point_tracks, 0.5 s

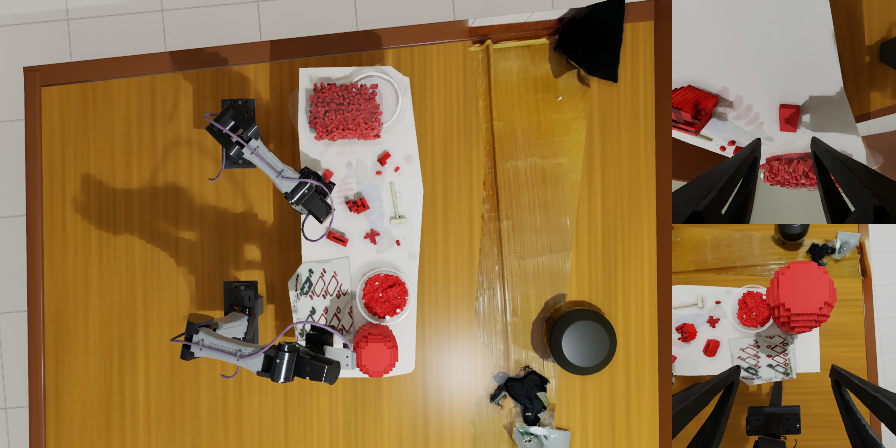R -5 321 1705, 49 0 87, 0 100 0, 90. L -41 -125 1944, 30 -23 93, -84 -53 14, 50. Camera 1996, -4 0 -100
0: (309.5, 357.1, 1.601)
1: (334.0, 327.7, 1.705)
2: (333.9, 370.4, 1.705)
10: (308.2, 188.9, 1.832)
11: (312.1, 175.2, 1.948)
12: (332.2, 187.5, 1.939)

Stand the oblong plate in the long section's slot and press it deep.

0: (309.4, 357.1, 1.601)
1: (334.0, 327.7, 1.705)
2: (333.8, 370.4, 1.705)
10: (311.2, 190.7, 1.848)
11: (314.0, 175.7, 1.963)
12: (333.8, 188.5, 1.956)
